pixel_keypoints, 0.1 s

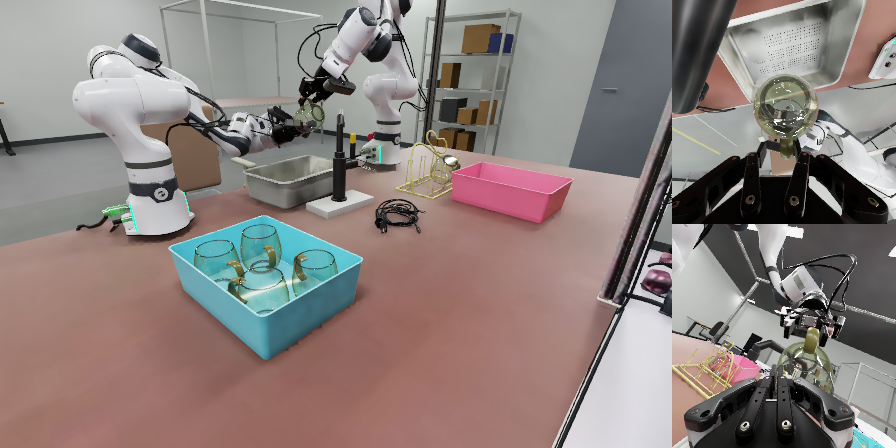R -87 -367 1267, 85 -11 -52, -53 -16 -83, 7. L -104 -435 1237, -57 49 66, -71 10 -69, 46. Camera 429, 1 -91 -40

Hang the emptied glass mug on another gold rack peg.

R451363500478353496475350504 L486284500460319497476324503
